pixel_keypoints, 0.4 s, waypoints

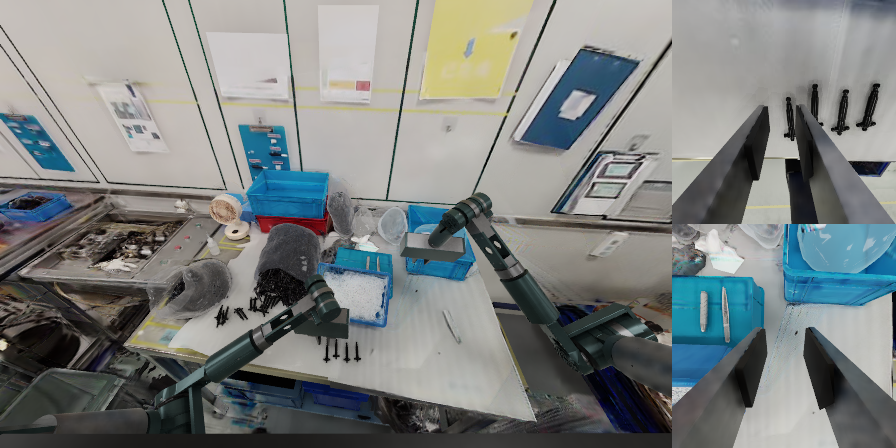R 271 114 736, 8 43 90, 99 10 -13, 29. L -36 350 692, 3 76 64, 99 5 -11, 21. Base. Camera 755, -1 -77 -63

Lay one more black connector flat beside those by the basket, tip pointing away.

R594534500574551501593554499 L453623530470655521460641552
